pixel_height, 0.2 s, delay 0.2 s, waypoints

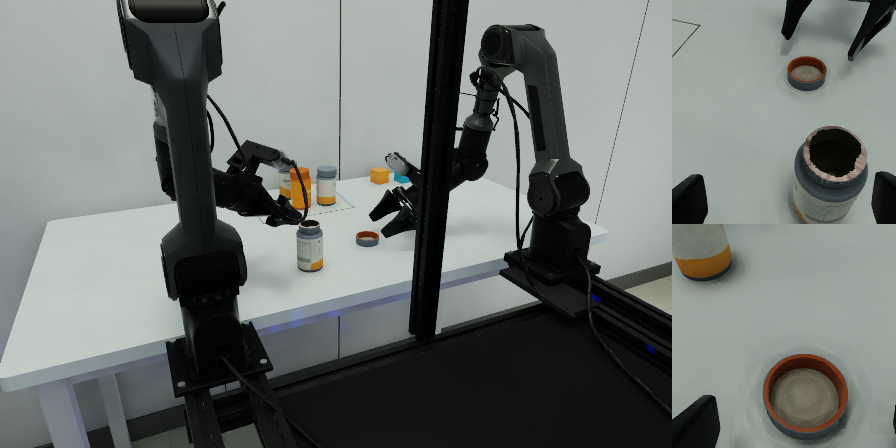R 98 401 935, -81 56 -16, -19 0 98, 84. L -102 323 808, 61 54 58, 68 1 -73, 80. Camera 446, 0 40 92, 100 0 0

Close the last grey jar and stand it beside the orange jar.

R381222045500501500501 L283217115499503500501
